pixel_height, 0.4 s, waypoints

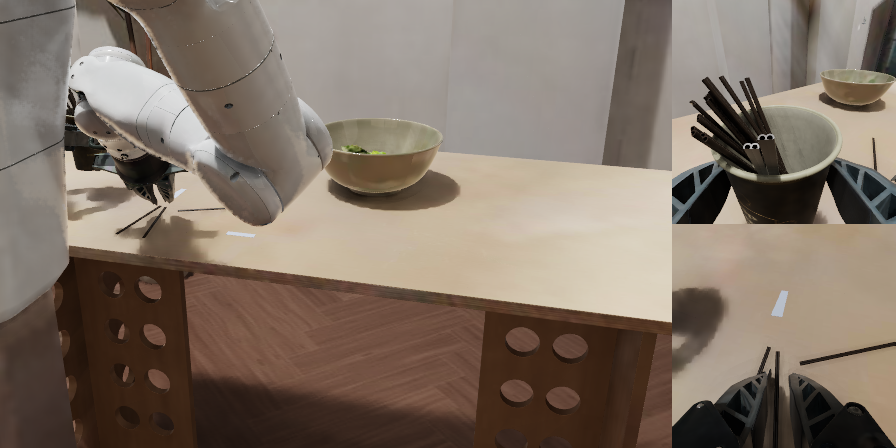R -272 425 1122, 4 77 64, 100 0 -6, 15. L -398 346 1213, 79 26 56, 58 0 -81, 63. Camera 450, 0 38 92, 100 0 0

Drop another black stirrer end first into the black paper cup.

R159202023500500500501 L091135104500500500493
